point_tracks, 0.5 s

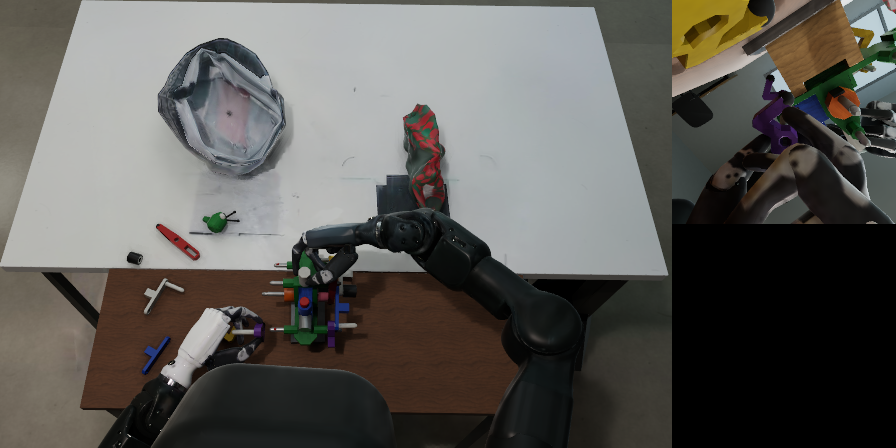R -56 91 1014, -68 73 -13, -72 -61 33, 18, tips -74 91 151, -80 133 160, -83 101 130, -110 121 131, -96 103 84. L -133 185 1062, 100 -1 1, -1 -100 -2, 21, tips 65 99 154, 69 143 159, 74 111 130, 101 133 132, 88 112 84. Camera 1102, 1 -49 -87
0: (350.7, 226.1, 1.029)
1: (310.3, 285.9, 1.008)
2: (294.1, 271.1, 1.020)
3: (-0.074, 0.091, 0.151)
4: (-0.080, 0.133, 0.160)
5: (-0.083, 0.101, 0.130)
6: (-0.110, 0.121, 0.131)
7: (-0.096, 0.103, 0.084)
10: (190.9, 330.4, 1.061)
11: (259.8, 318.2, 1.061)
12: (260.0, 341.7, 1.062)
13: (0.065, 0.099, 0.154)
14: (0.069, 0.143, 0.159)
15: (0.074, 0.111, 0.130)
16: (0.101, 0.133, 0.132)
17: (0.088, 0.112, 0.084)

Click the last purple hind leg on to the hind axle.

0: (351.4, 227.0, 1.031)
1: (306.8, 282.8, 1.013)
2: (298.5, 275.1, 1.020)
10: (195.1, 329.7, 1.062)
11: (263.9, 324.1, 1.062)
12: (263.9, 335.6, 1.062)
